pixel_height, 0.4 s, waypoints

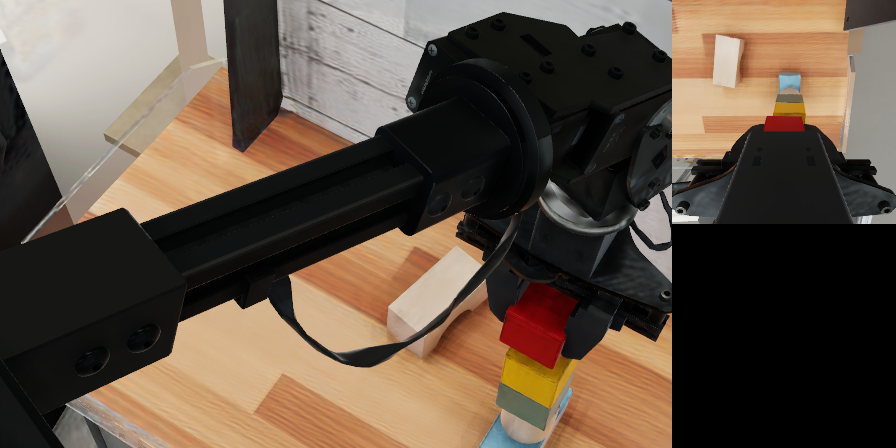R 99 462 258, 0 100 0, 84 0 -54, 29. Camera 609, 0 83 55, 100 0 0

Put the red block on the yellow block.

R553315146500501500471
